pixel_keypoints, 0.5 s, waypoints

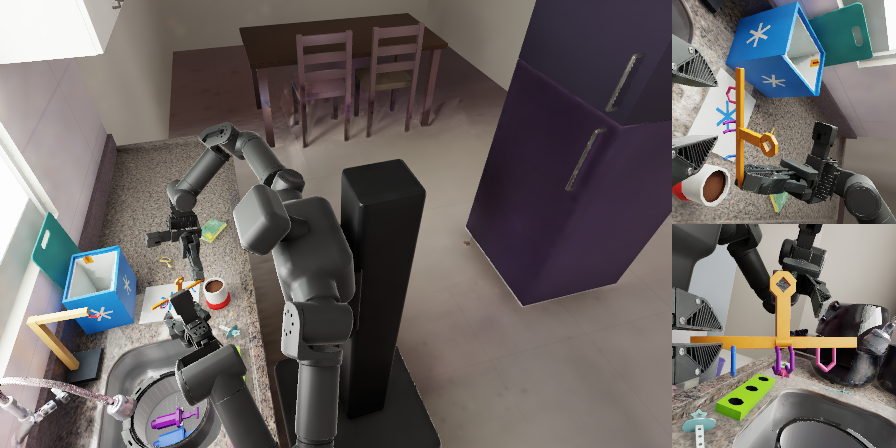R -426 171 1252, 43 71 -56, -27 69 67, 12. L -428 237 1100, -58 -18 80, 77 -43 46, 46. Camera 1164, 0 -73 -69

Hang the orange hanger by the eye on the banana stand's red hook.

R359549491366589488366595482 L358654500355620498334638502
